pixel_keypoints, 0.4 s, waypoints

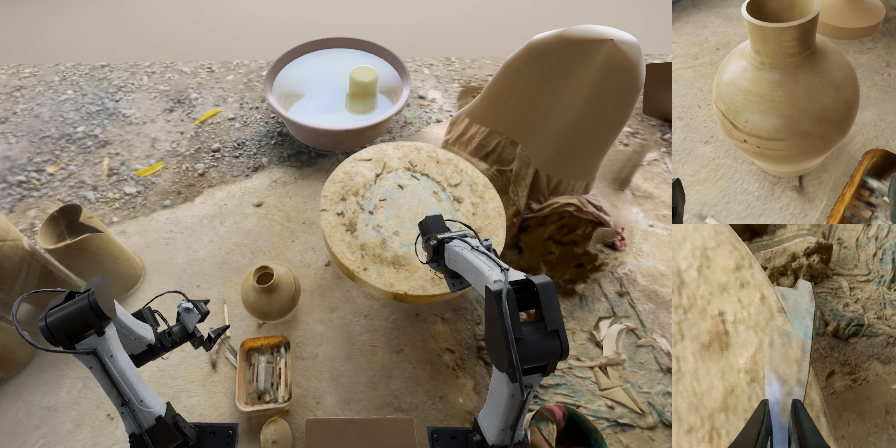R 336 131 928, 58 30 75, 23 83 -51, 11. L -345 260 1027, 63 -28 72, 70 62 -36, 98. Camera 892, 0 -50 -87

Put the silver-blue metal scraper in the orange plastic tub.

R602547415615555428619565434 L340667500392658500369614500
